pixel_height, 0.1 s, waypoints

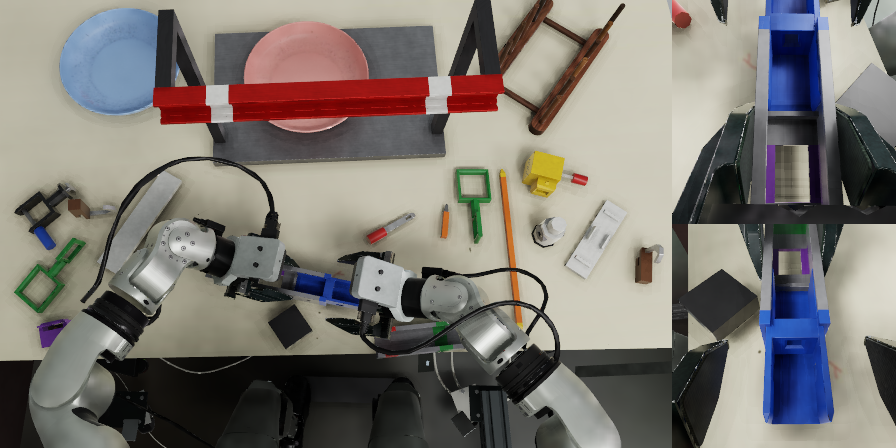R 4 778 136, -85 51 17, 20 1 98, 77. L -65 782 149, 75 64 -17, -21 -1 -98, 38. Camera 830, 0 96 28, 100 0 0

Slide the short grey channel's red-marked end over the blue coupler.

R351292066500500499501 L287280047500499501462
